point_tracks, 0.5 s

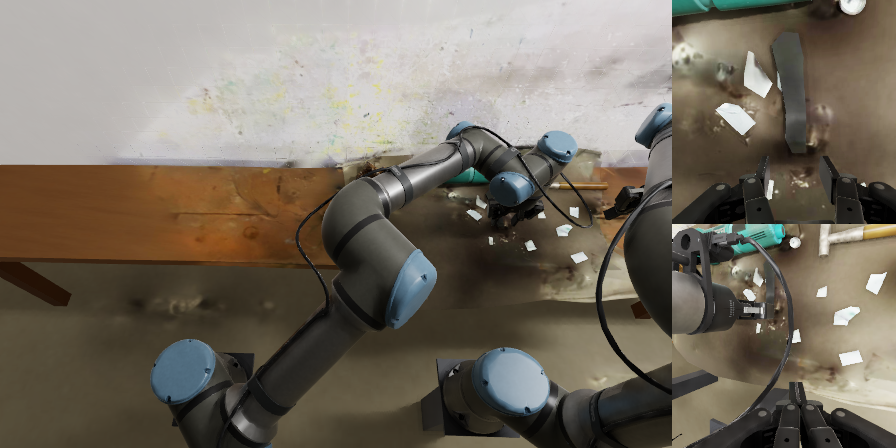R 623 -23 869, -41 42 81, 91 19 36, 0. L 468 -7 1070, 1 50 87, 100 4 -4, 51. Camera 953, -1 -53 -85
0: (669.9, 187.7, 0.771)
1: (608.0, 212.9, 0.866)
2: (613.8, 214.7, 0.873)
10: (521.0, 197.4, 0.966)
11: (516.5, 221.9, 1.069)
12: (490.8, 220.8, 1.072)

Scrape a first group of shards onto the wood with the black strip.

0: (670.0, 187.8, 0.771)
1: (608.0, 212.9, 0.866)
2: (613.8, 214.7, 0.873)
10: (515.8, 196.0, 1.001)
11: (512.4, 221.1, 1.101)
12: (487.6, 220.1, 1.104)
